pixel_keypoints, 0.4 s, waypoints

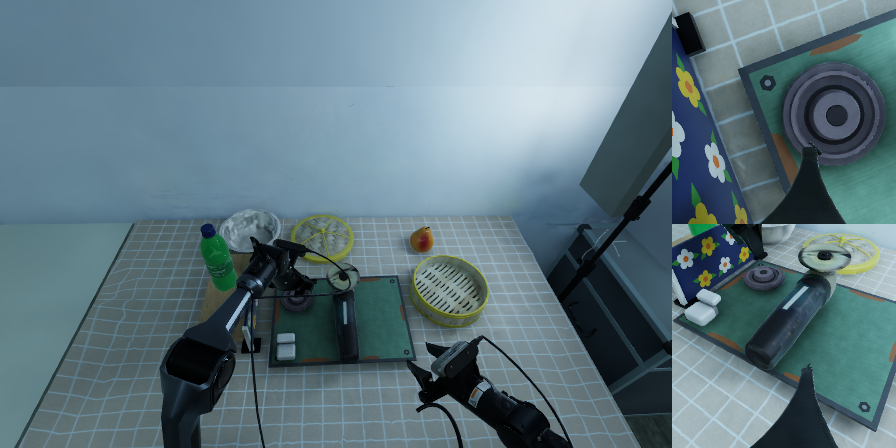R 179 278 741, -54 -21 81, 80 -42 43, 54. L -120 170 956, 8 44 89, 95 24 -21, 55. Camera 925, 1 -71 -71

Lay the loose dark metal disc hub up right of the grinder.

R634749500571715498598682502 L453586576472610569450599566
